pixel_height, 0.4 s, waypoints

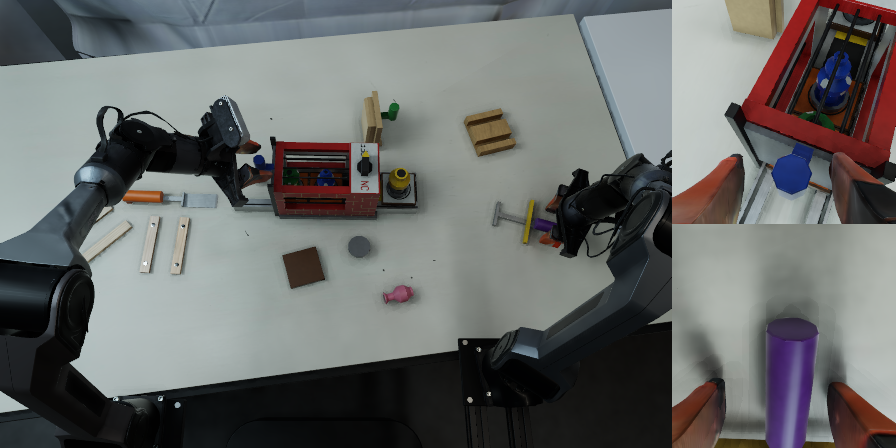R 428 851 300, -13 99 5, -29 1 -96, 51. L -115 734 366, 65 71 27, 38 0 -93, 45. Camera 869, 2 94 33, 100 -2 0

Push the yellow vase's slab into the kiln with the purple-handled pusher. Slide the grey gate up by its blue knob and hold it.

R552224018500500500461 L258162134500500499462
